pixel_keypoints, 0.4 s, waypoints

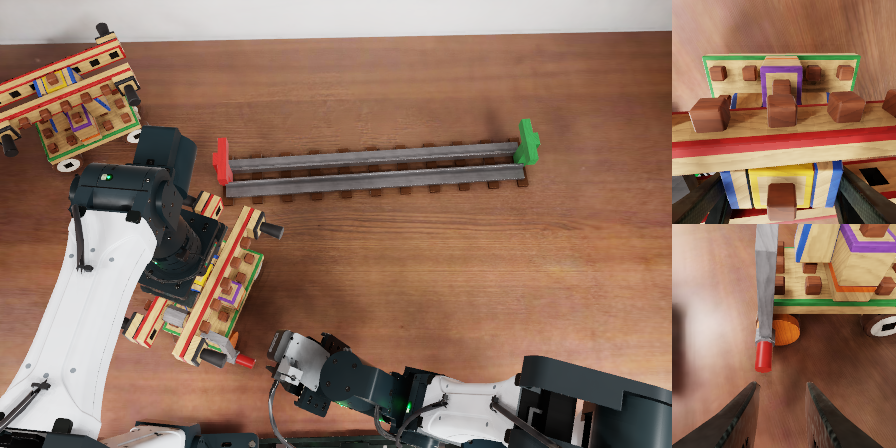R -82 196 803, -80 -12 58, 37 -87 32, 30. L -182 64 740, 6 37 93, 34 -88 33, 64. Camera 898, -1 -35 -94

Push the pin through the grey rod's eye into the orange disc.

R511737500436728499452675501 L328552501366575490352619507
